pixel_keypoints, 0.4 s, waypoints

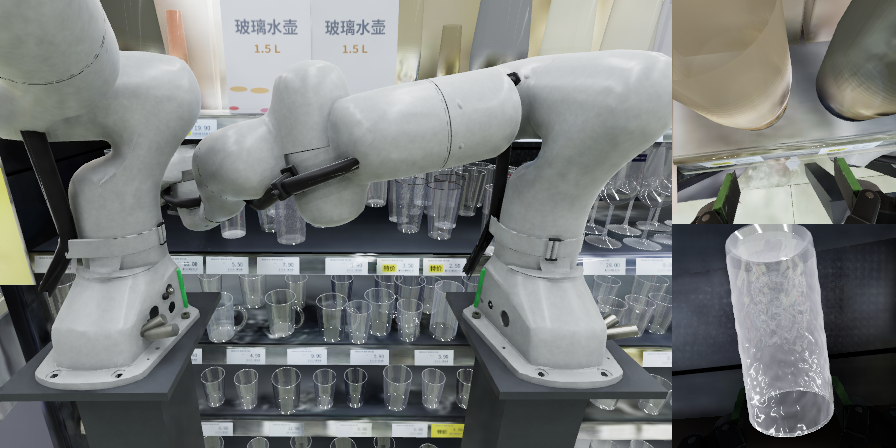R -361 -164 1074, 11 -25 96, -99 -6 10, 73. L -523 -298 701, 0 65 76, 100 -1 1, 88. Camera 357, 1 -94 -35

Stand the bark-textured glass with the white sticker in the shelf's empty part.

R363413548398413537382410543
